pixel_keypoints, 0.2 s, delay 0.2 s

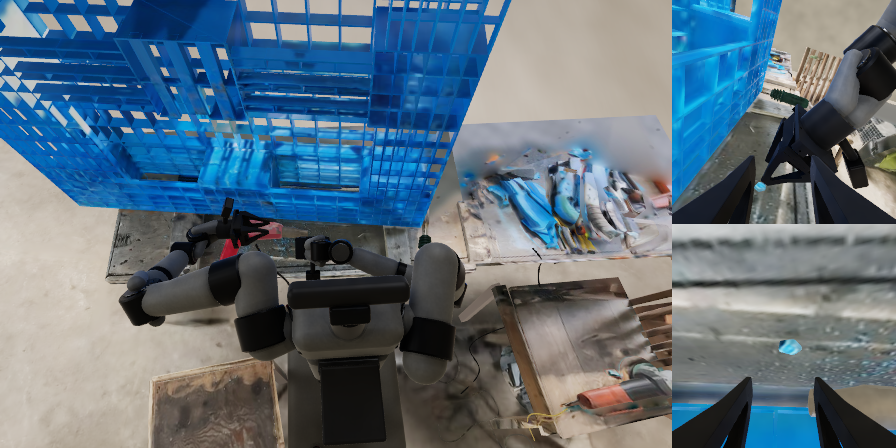R -68 70 1271, 0 -2 100, -100 2 0, 39. L -205 9 1165, 100 -5 2, 5 74 -67, 34. Camera 1202, -1 -46 -89

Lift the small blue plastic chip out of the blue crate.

R474539522485534520469535520 L389508500429517497430493502
